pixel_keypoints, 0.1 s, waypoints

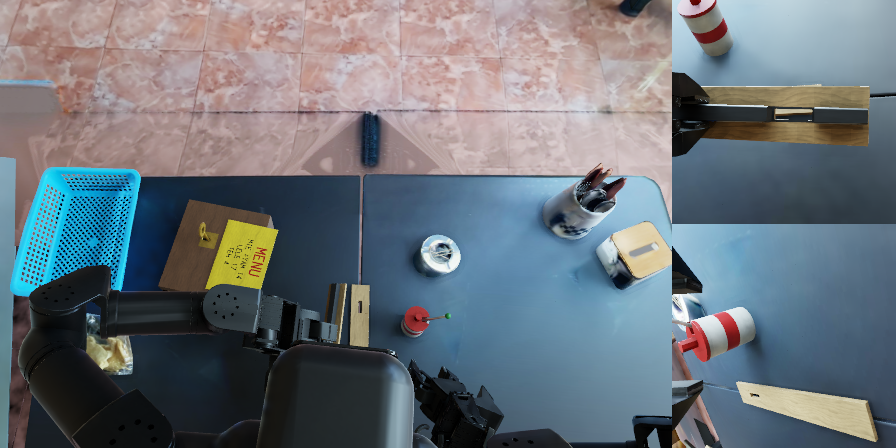R 192 308 1102, -16 -33 93, -94 -25 -25, 63. L -22 252 1139, 49 35 80, -86 9 50, 13. Camera 1257, 1 -40 -92

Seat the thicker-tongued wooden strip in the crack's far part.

R624779484617728488581716481 L460651500489666494497667499
